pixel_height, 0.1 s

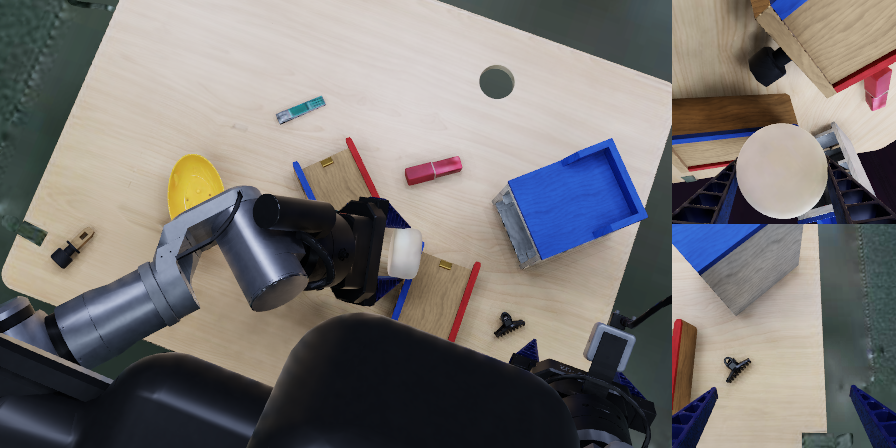R 288 1093 14, 19 82 53, 94 0 -34, 102. L 81 1140 149, 55 83 9, 14 -20 97, 65. Camera 1226, 0 99 16, 100 0 0

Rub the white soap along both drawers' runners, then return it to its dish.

R575359133500500500501 L421267089501508499459
